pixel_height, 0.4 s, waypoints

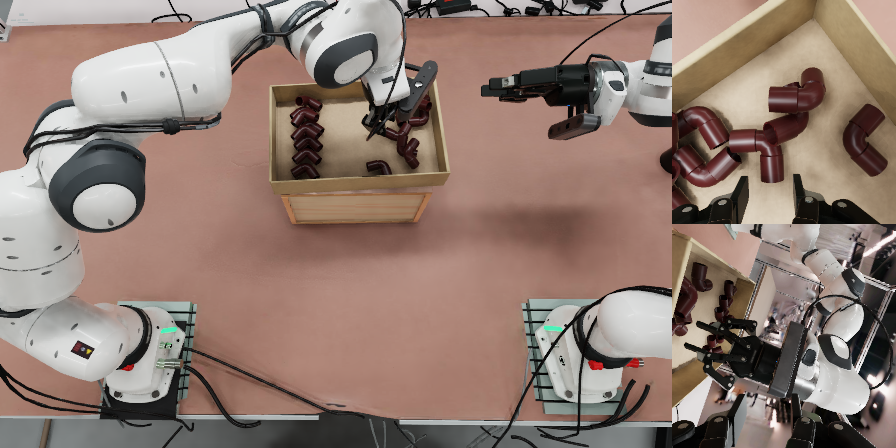R 279 645 486, -100 0 -1, 0 -94 -34, 41. L 94 791 500, 16 99 -6, -52 3 -86, 41. Camera 1047, -2 95 32, 100 2 0

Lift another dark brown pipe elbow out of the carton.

R491087404500500500501 L386131232501498499499
